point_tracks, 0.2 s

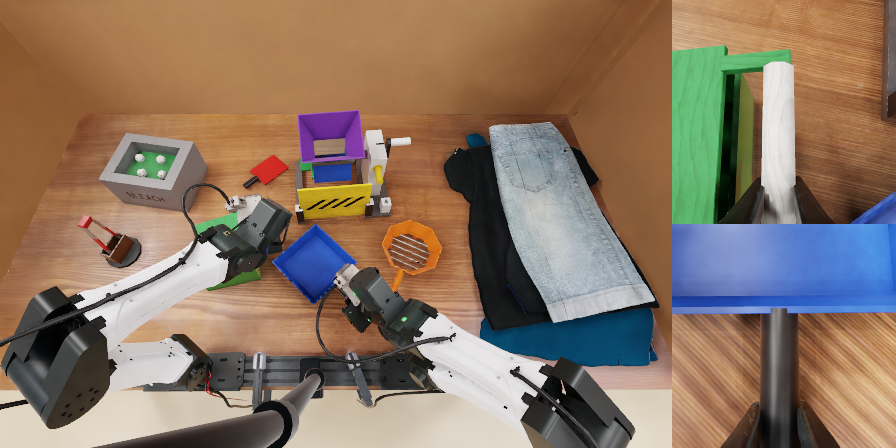R 35 175 788, -41 0 91, 71 -63 32, 16. L -179 24 776, -14 -16 98, 97 -21 11, 14. Camera 805, 0 -46 -89
0: (377.0, 309.3, 0.678)
1: (345.3, 303.1, 0.782)
2: (355.8, 292.4, 0.794)
10: (254.2, 245.6, 0.659)
11: (266.4, 232.8, 0.778)
12: (251.9, 235.9, 0.774)

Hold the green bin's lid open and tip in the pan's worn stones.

0: (377.9, 311.6, 0.683)
1: (348.8, 304.0, 0.789)
2: (354.5, 298.1, 0.796)
10: (257.2, 247.2, 0.665)
11: (266.5, 233.3, 0.784)
12: (254.2, 236.1, 0.780)
